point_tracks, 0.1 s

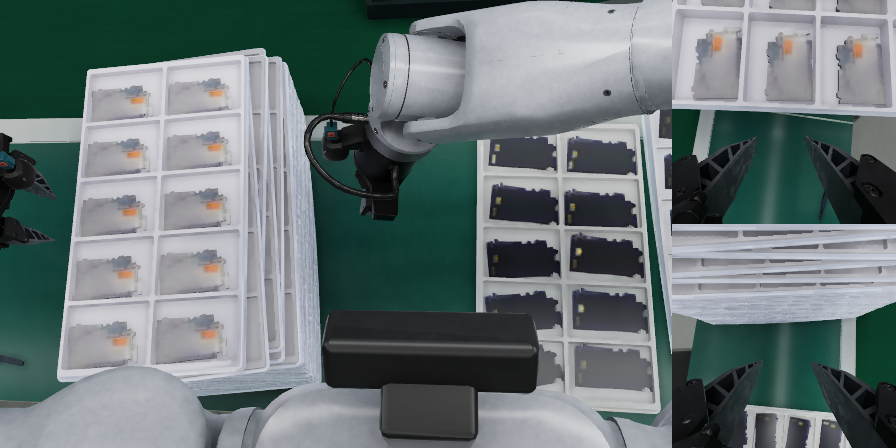R 36 -43 912, -19 34 92, 0 -94 34, 54. L -362 -7 936, 37 31 87, 7 93 -37, 55. Camera 1002, -11 -36 -93
0: (391.6, 145.2, 0.801)
1: (366.6, 216.7, 0.899)
2: (365.6, 160.1, 0.924)
10: (-33.0, 183.5, 0.831)
11: (42.2, 246.6, 0.923)
12: (46.5, 191.1, 0.950)

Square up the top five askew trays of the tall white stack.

0: (376.3, 146.2, 0.807)
1: (354.9, 218.4, 0.904)
2: (352.8, 162.8, 0.930)
10: (-29.2, 185.5, 0.837)
11: (45.2, 247.9, 0.928)
12: (49.4, 193.3, 0.955)
